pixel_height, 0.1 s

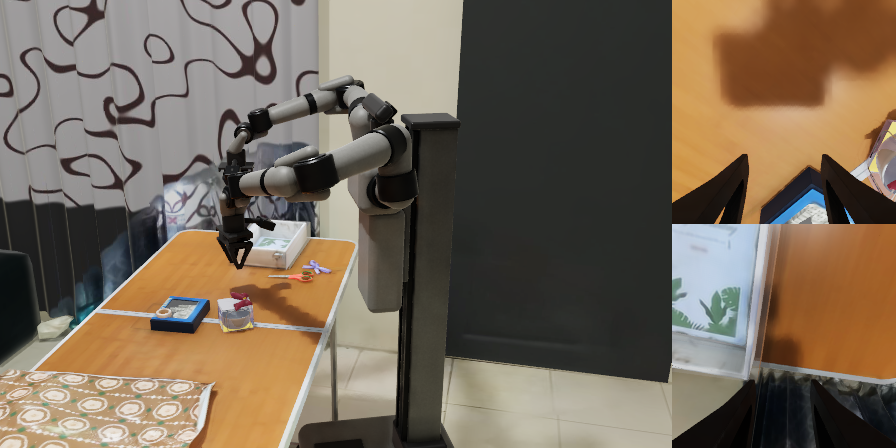R -300 669 2103, 0 100 -1, -100 0 0, 34. L -260 735 1725, 1 100 0, 49 -1 -87, 45. Base. Camera 838, 0 34 94, 100 0 0

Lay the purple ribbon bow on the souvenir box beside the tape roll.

R238193169500500500499 L250257105501526500501 B500500500
